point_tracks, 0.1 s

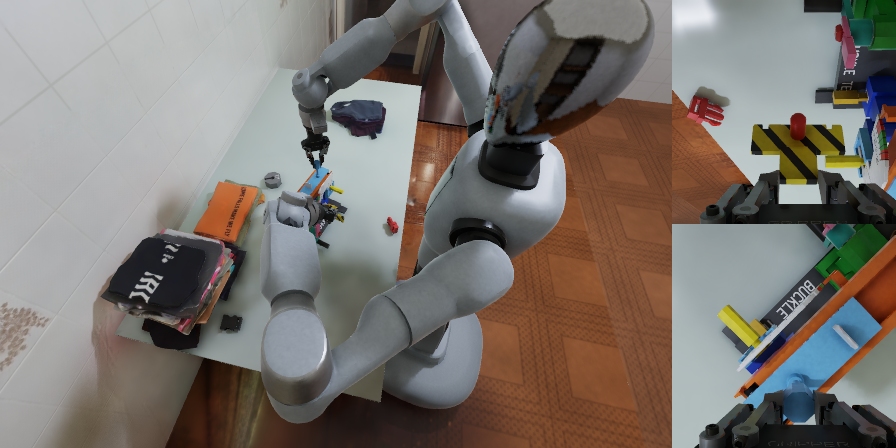R -66 -203 1094, 0 57 82, -96 23 -16, 22. L -11 -45 977, 33 -10 94, -88 -40 27, 29. Camera 1041, 0 -57 -82
0: (315.3, 138.8, 0.995)
1: (323.0, 164.9, 1.097)
2: (311.4, 167.3, 1.090)
10: (317.4, 212.1, 0.864)
11: (325.5, 206.5, 0.983)
12: (339.3, 212.6, 0.970)

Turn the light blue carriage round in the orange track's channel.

0: (314.1, 140.1, 0.993)
1: (318.9, 166.8, 1.093)
2: (313.4, 168.0, 1.090)
10: (317.4, 212.1, 0.864)
11: (329.6, 208.3, 0.979)
12: (335.2, 210.8, 0.974)
